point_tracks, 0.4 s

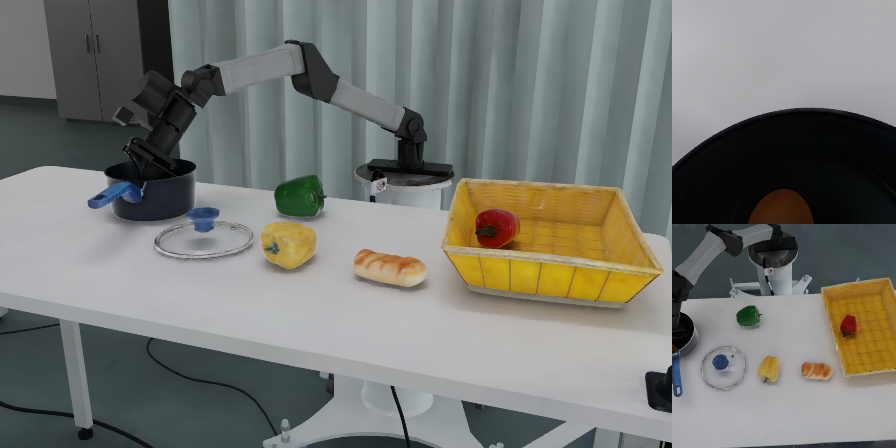R -363 -46 1350, -52 85 -11, -37 -11 92, 55. Camera 441, 0 -94 -34
0: (183.7, 149.1, 1.363)
1: (152.7, 202.0, 1.315)
2: (147.9, 198.8, 1.385)

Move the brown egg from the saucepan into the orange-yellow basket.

0: (183.4, 150.1, 1.362)
1: (151.5, 202.7, 1.315)
2: (146.8, 199.1, 1.385)
